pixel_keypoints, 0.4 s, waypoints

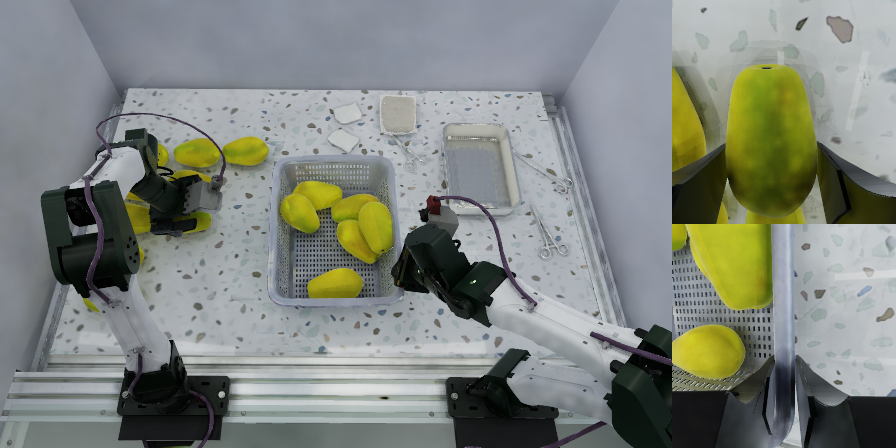R 125 88 941, -26 -23 94, 94 15 30, 14. L -339 -11 1063, 33 38 86, -1 92 -40, 65. Camera 962, 0 -49 -87

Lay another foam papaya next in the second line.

R591601500559567502569568498 L310458500344523497349463502
